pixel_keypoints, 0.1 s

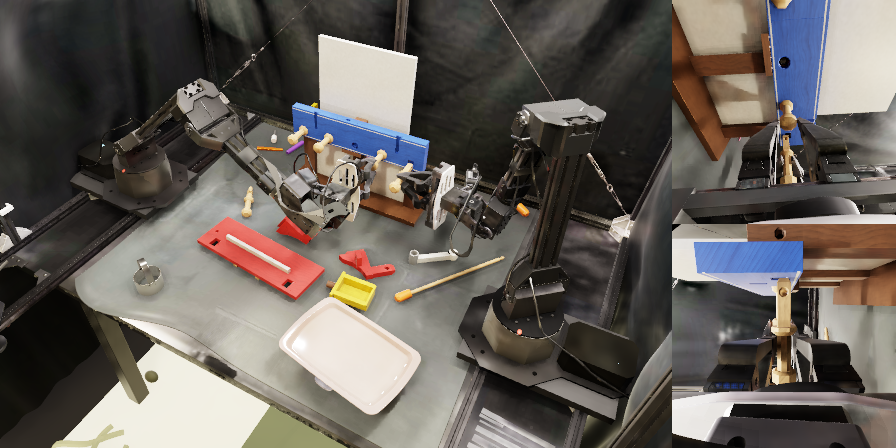R 141 -96 1140, -74 -45 50, 0 74 67, 12. L 79 -125 1166, 50 -59 64, -1 -74 -68, 23. Camera 855, 0 -74 -68

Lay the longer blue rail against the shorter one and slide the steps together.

R614464506567422510567433502 L509461500536410507535421494
